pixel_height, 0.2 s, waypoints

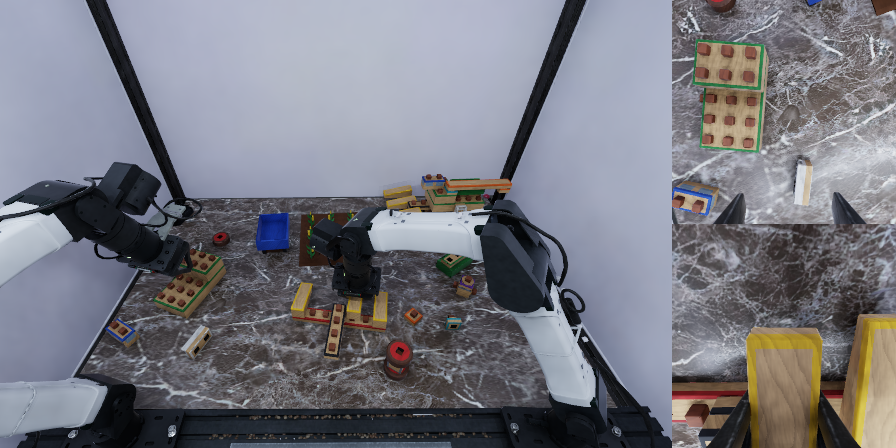R 40 608 449, 3 98 18, 99 0 -17, 31. L -328 459 419, 11 91 39, 97 0 -26, 51. Camera 660, -1 65 76, 100 1 0

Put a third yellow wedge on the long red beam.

R355297048500499500469 L177265201
